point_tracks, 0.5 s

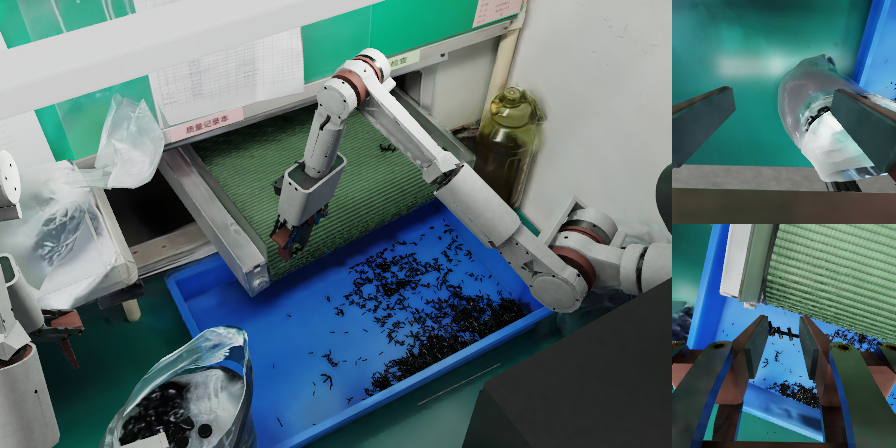R -65 31 1054, -21 55 81, 64 -55 54, 29. L -347 181 804, 1 66 75, 86 -39 33, 78. Camera 1014, 0 -66 -75
0: (307.0, 198.5, 0.957)
1: (282.2, 253.8, 1.040)
2: (304.0, 235.7, 1.067)
10: (-2.6, 323.4, 0.713)
11: (78.5, 360.7, 0.820)
12: (-6.3, 400.3, 0.788)

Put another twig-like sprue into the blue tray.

0: (337.3, 301.1, 1.030)
1: (329.1, 355.7, 1.105)
2: (345.0, 336.4, 1.130)
10: (-2.5, 323.5, 0.713)
11: (78.5, 360.7, 0.820)
12: (-6.3, 400.4, 0.788)
